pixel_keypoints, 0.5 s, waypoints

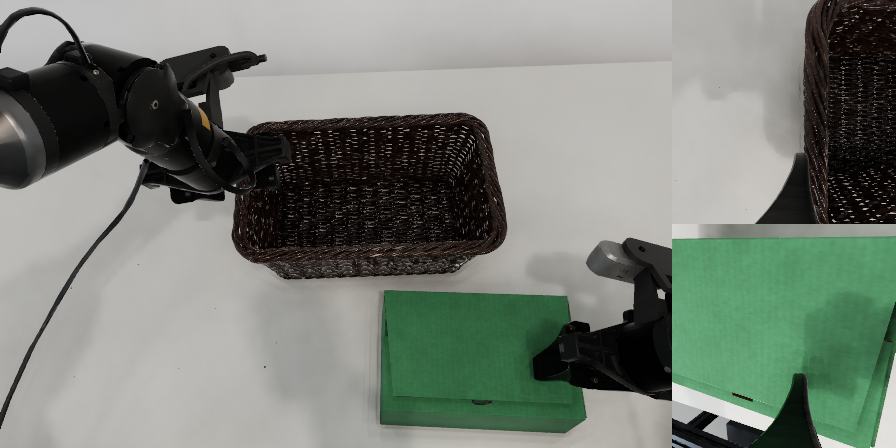R 227 140 541, -38 38 84, 92 21 32, 64. L -96 -43 595, 25 20 95, 96 -16 -22, 57. Camera 625, -5 -50 -86

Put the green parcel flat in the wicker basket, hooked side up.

R848682501703712501768728499 L386442442486494438410515450
